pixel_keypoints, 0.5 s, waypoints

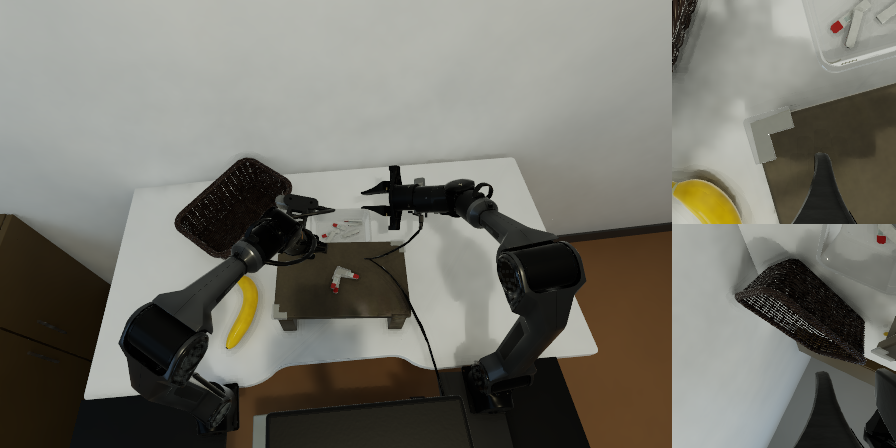R 75 -58 887, -80 1 60, -1 100 -2, 29. L -82 55 872, 10 24 97, 97 19 -15, 43. Camera 924, -2 -52 -85

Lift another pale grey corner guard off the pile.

R578460501532446500532482500 L488573442512592444482577452
